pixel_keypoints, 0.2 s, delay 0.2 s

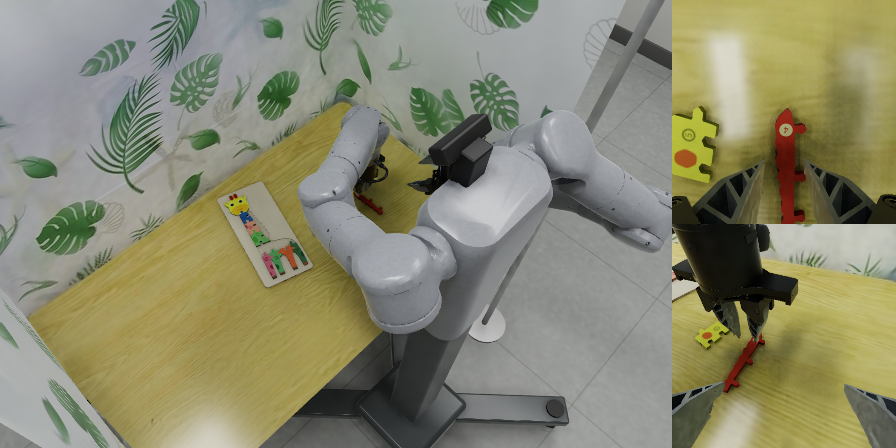R 211 -132 1448, -74 2 68, 44 -74 50, 78. L 76 -85 1517, 0 56 83, 72 -58 38, 27. Camera 1245, 0 -56 -83

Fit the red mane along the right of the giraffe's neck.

R621419500 L529417509533451508522466508
